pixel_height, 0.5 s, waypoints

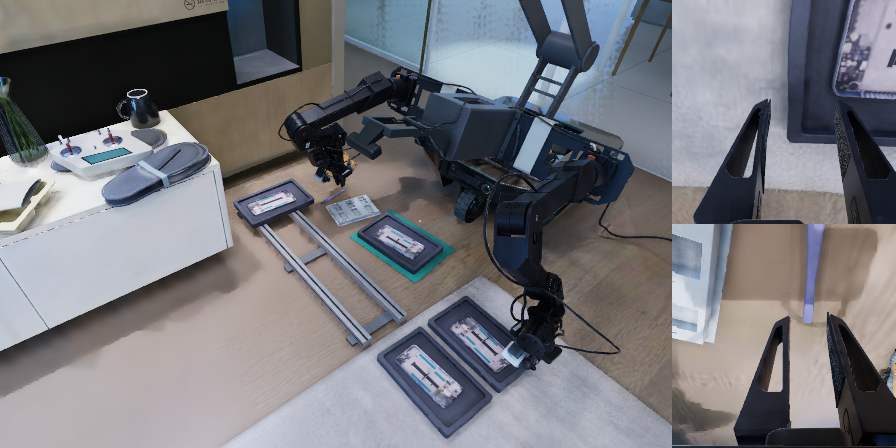R 14 972 1347, 11 99 9, -69 1 73, 21. L 462 935 574, 0 100 0, -58 0 81, 33. Camera 1024, 0 66 75, 100 0 0

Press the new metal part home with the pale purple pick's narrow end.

R340187028513499488499 L525358088500500500501
